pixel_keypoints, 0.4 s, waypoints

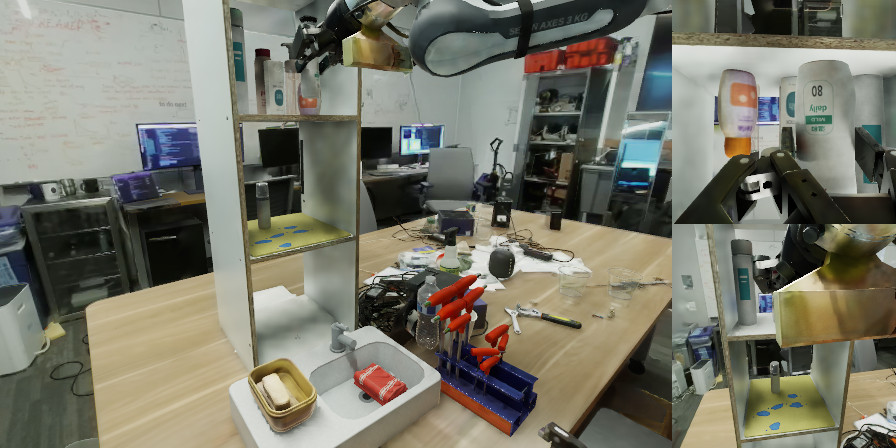R -49 -305 665, -55 21 81, -79 18 -58, 43. Camera 596, 0 -96 -28

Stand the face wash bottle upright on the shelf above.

R491225568465281539456280576
